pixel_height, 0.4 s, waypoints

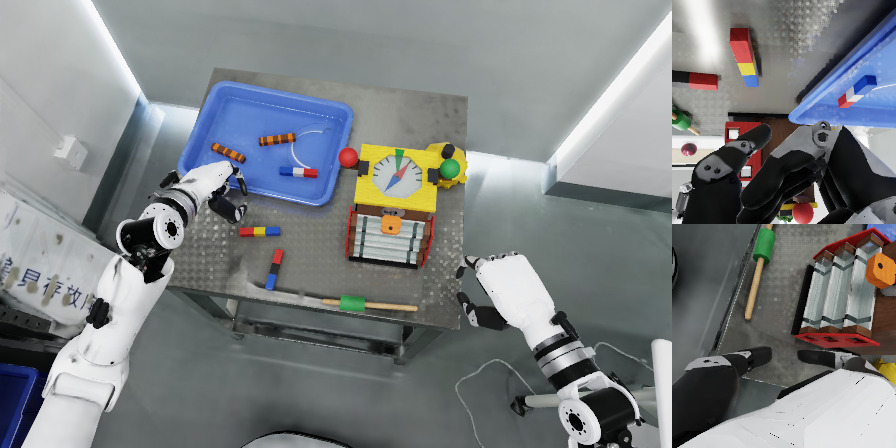R 192 670 190, -51 80 32, -12 -43 90, 21, tips -5 115 210, -5 154 203, -15 117 145, -33 120 143, -51 125 142. L -172 719 368, 78 62 5, -5 -3 100, 19, tips 86 105 176, 87 155 180, 74 120 126, 90 120 117, 107 125 111. Camera 799, 0 91 41, 100 0 0

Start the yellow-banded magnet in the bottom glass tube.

R460286129500500500506t500501499i500499500 L245228032497502497506t500501500i500499500
